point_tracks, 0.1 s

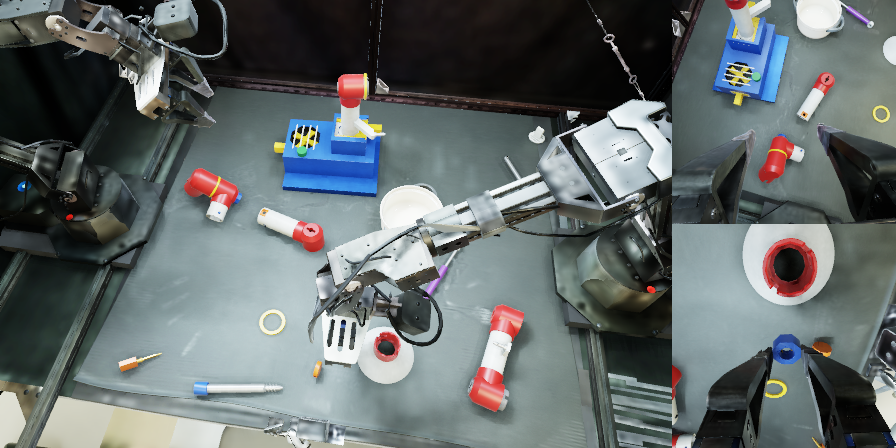R 12 168 731, 3 53 85, -16 84 -52, 25. L -201 -184 729, 63 33 71, 17 83 -53, 59. Camera 777, -2 -54 -84
0: (342.3, 301.8, 0.629)
1: (345.7, 318.4, 0.742)
2: (341.4, 346.0, 0.719)
10: (134.6, 61.4, 0.644)
11: (207.0, 123.6, 0.708)
12: (205.9, 88.4, 0.750)

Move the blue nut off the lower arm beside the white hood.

0: (324.3, 292.0, 0.659)
1: (327.7, 316.9, 0.765)
2: (325.7, 328.5, 0.755)
10: (134.6, 61.4, 0.644)
11: (207.0, 123.8, 0.708)
12: (205.9, 88.3, 0.750)
